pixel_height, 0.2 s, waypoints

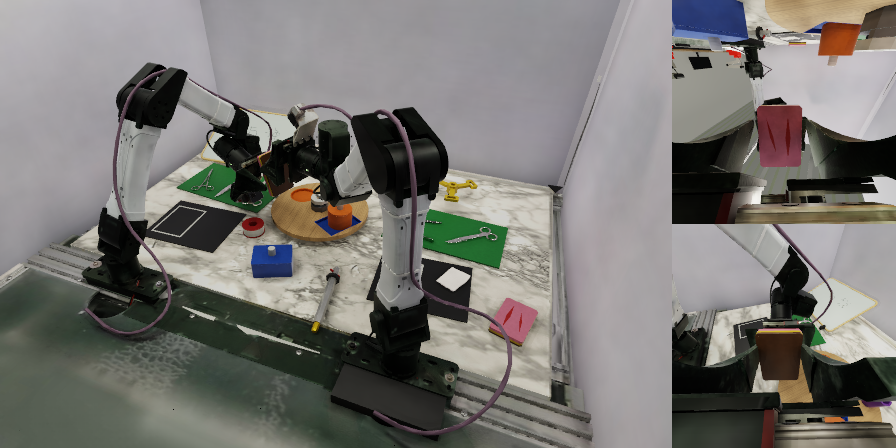R -137 468 874, -77 1 63, 63 1 77, 66. L -142 518 878, 72 34 -60, 64 -1 76, 87. Camera 673, 0 59 80, 100 0 0

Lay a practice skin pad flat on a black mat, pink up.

R276163204500500500459 L276180154500500499459
